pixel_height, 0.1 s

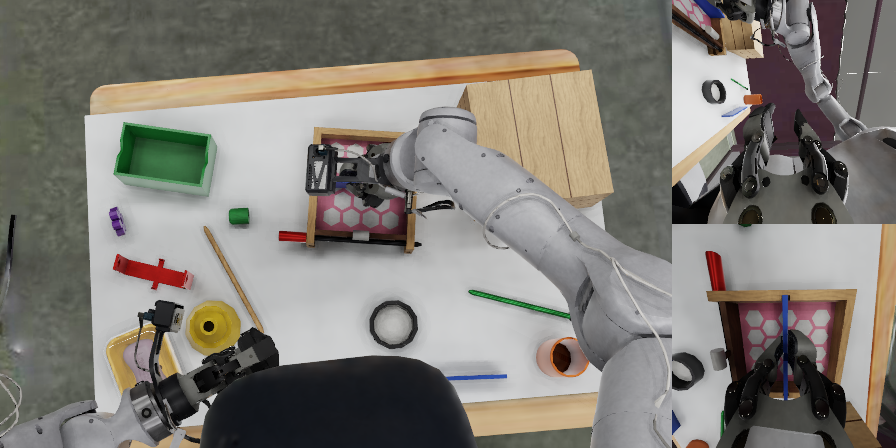R 26 1291 285, -47 88 3, 6 0 100, 6. L -89 1126 33, 87 0 49, 0 -100 0, 25. Camera 1345, 0 99 17, 100 0 0

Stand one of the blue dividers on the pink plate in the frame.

R354183053499499500514 L266348218500500500499
